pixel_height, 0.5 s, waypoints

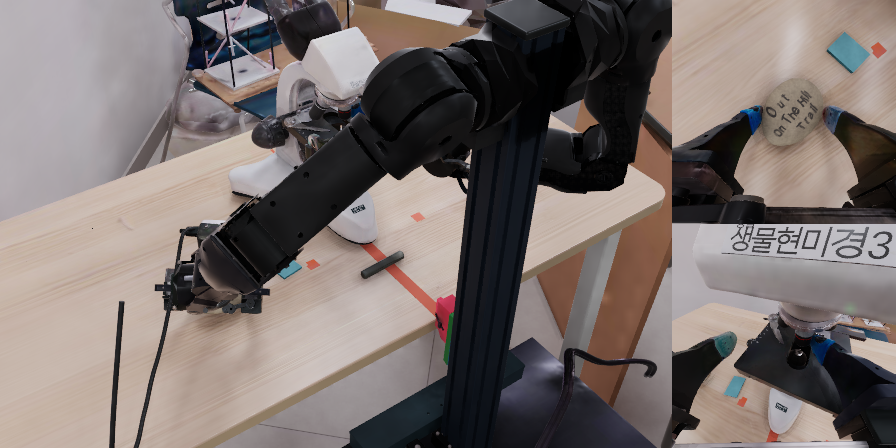R -3 741 1104, -81 16 56, 57 -1 82, 93. L -174 929 925, 3 74 67, 100 0 -5, 75. Camera 953, 0 65 76, 100 0 0

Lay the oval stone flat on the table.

L223299012502501499459
